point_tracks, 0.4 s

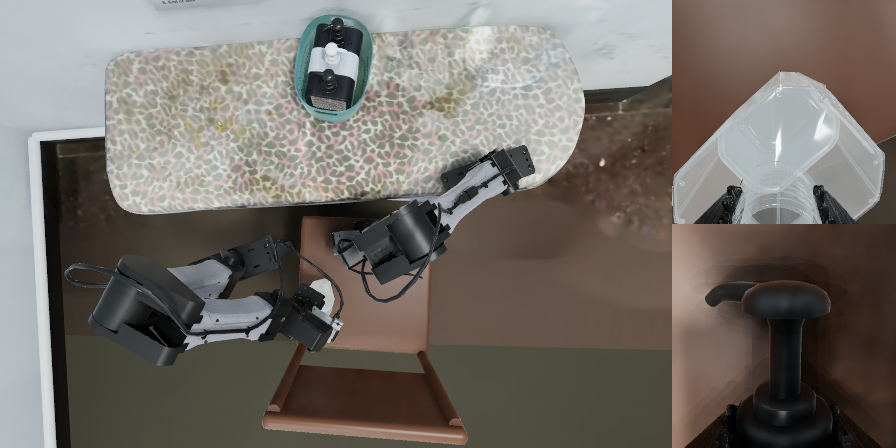R 79 43 1056, -12 2 99, -14 -99 0, 32. L -53 205 895, 29 14 95, -48 88 2, 27. Camera 849, -6 0 -100
0: (371.6, 239.5, 0.937)
1: (364.0, 247.2, 1.056)
2: (361.6, 229.8, 1.056)
10: (295.9, 310.0, 0.781)
11: (310.4, 314.1, 0.895)
12: (319.4, 297.8, 0.894)

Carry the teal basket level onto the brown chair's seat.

0: (370.6, 240.0, 0.939)
1: (363.5, 249.9, 1.058)
2: (360.5, 228.0, 1.058)
10: (296.7, 311.1, 0.780)
11: (308.7, 318.7, 0.894)
12: (322.2, 295.3, 0.893)
